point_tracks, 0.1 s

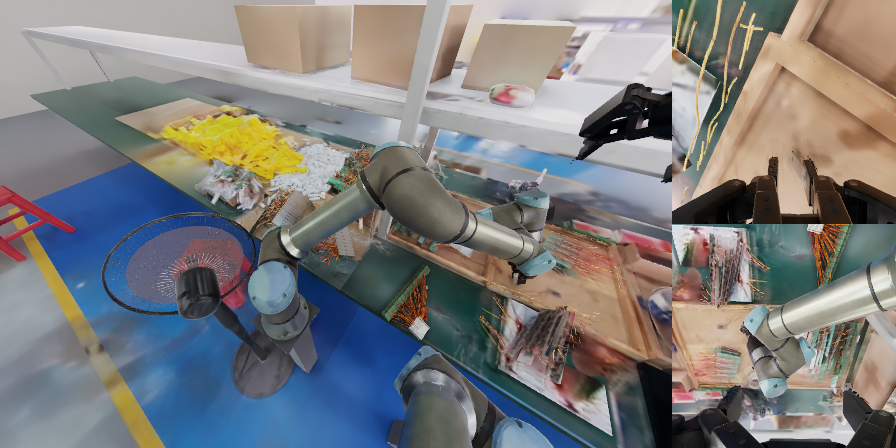R 404 -85 296, 27 30 91, -83 -40 38, 87. L 657 194 751, 24 87 42, 7 -45 89, 24. Camera 716, 0 -69 -73
0: (752.5, 88.3, 0.186)
1: (676.4, 175.7, 0.276)
2: (573.5, 153.5, 0.316)
10: (523.4, 250.8, 0.700)
11: (514.6, 274.0, 0.771)
12: (523.3, 282.4, 0.731)

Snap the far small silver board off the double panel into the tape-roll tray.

0: (752.6, 88.4, 0.186)
1: (676.4, 175.8, 0.276)
2: (573.5, 153.5, 0.316)
10: (523.0, 251.5, 0.702)
11: (514.2, 274.6, 0.772)
12: (522.7, 282.9, 0.733)
